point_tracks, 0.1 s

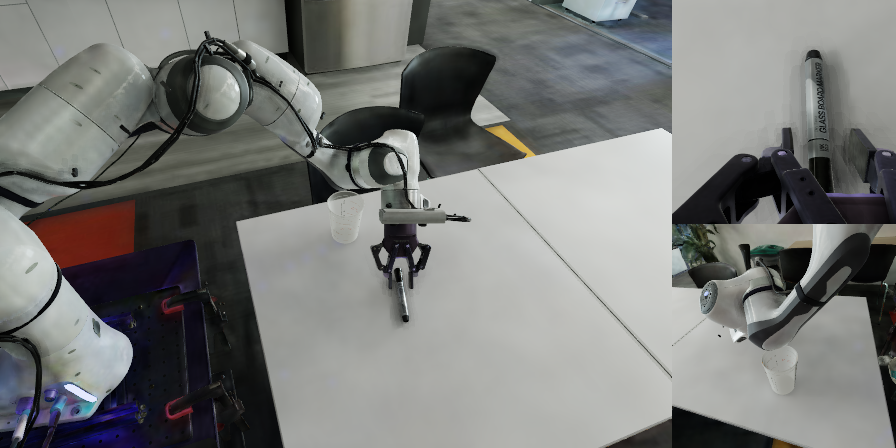R 150 139 908, 1 100 5, -100 1 -3, 44. Camera 771, 0 -69 -72
0: (400.5, 232.2, 0.903)
1: (414.3, 283.7, 0.909)
2: (386.9, 284.1, 0.908)

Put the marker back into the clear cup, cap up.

0: (400.5, 234.2, 0.901)
1: (414.8, 285.3, 0.911)
2: (387.1, 286.0, 0.909)
